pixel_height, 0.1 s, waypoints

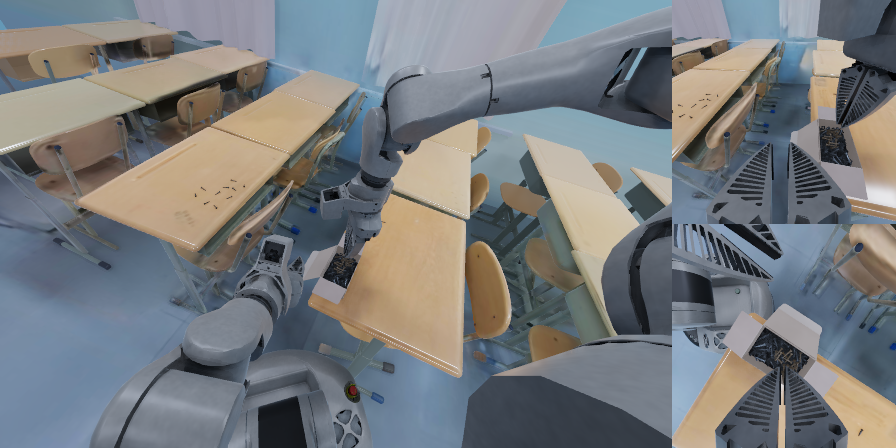R 118 507 386, 0 100 0, -19 0 98, 5. L -25 493 336, 14 60 79, 98 0 -18, 23. Base. Head -18 48. Camera 613, 12 72 68, 99 -17 0

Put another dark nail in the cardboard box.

R348256093501494500495 L291260120500500501501 B500500500 E505497
